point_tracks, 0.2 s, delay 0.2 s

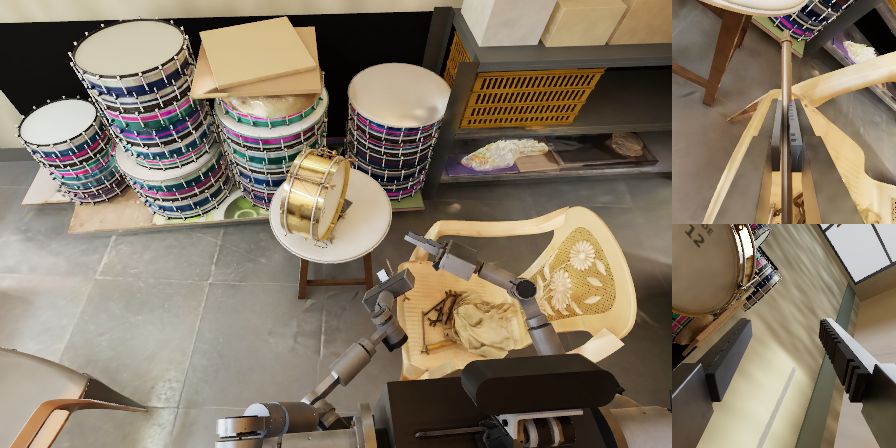R 204 36 1033, -87 -41 26, -35 16 -92, 43. L 195 171 1297, 25 -23 94, 77 -54 -34, 5. Camera 1328, 1 -58 -81
0: (453.7, 256.5, 1.002)
1: (413.4, 234.9, 1.062)
2: (409.4, 239.5, 1.004)
10: (389.3, 288.2, 1.184)
11: (396.5, 272.6, 1.293)
12: (390.5, 276.2, 1.301)

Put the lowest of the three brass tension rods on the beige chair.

0: (453.7, 256.6, 1.002)
1: (413.4, 235.0, 1.062)
2: (409.4, 239.5, 1.004)
10: (403.3, 316.6, 1.225)
11: (414.8, 307.7, 1.330)
12: (409.4, 308.8, 1.338)
